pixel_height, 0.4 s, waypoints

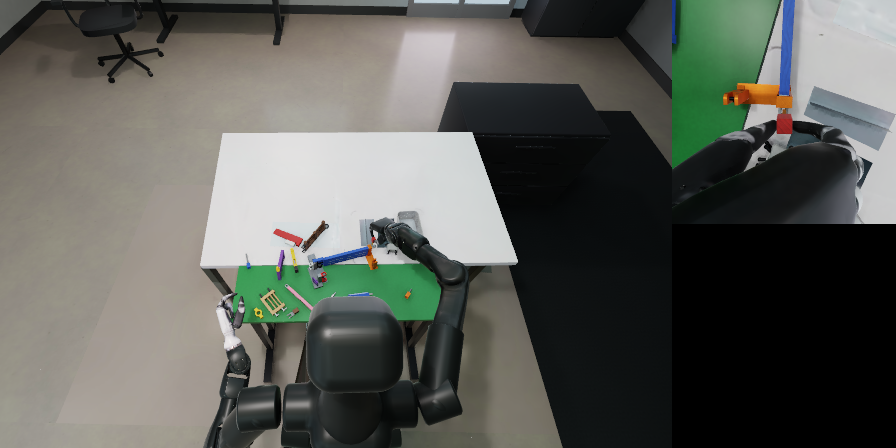R 158 1141 690, -14 99 -6, -34 1 94, 13, tips 3 95 165, 2 129 184, -10 96 122, -27 101 119, -48 106 117. L -322 1081 434, 49 -21 85, -83 -40 38, 14, tips -4 106 162, -3 142 170, 7 110 114, 24 113 115, 42 111 114. Camera 1249, 1 83 56, 100 -1 0

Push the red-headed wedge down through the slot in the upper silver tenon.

R374241105499500499487t500500500 L239295169500500500506t500500500i500500500
